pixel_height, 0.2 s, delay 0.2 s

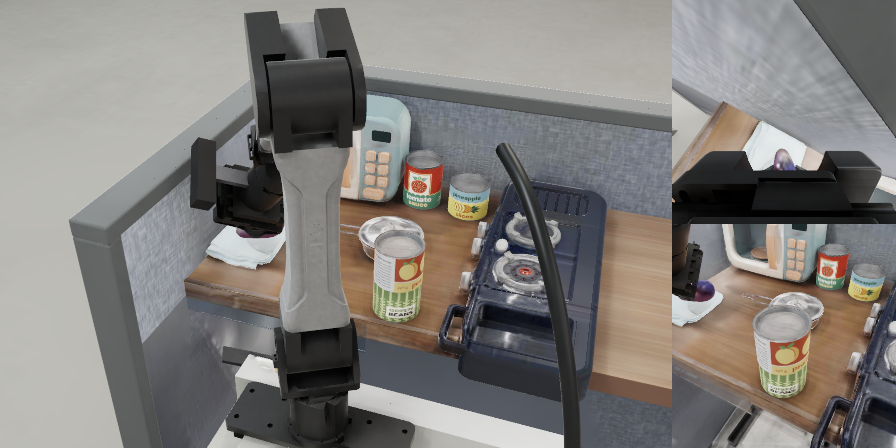R -119 590 906, -52 74 42, -6 -53 85, 30. Camera 629, 0 55 84, 100 0 0

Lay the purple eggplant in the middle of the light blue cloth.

R255227036500499502493
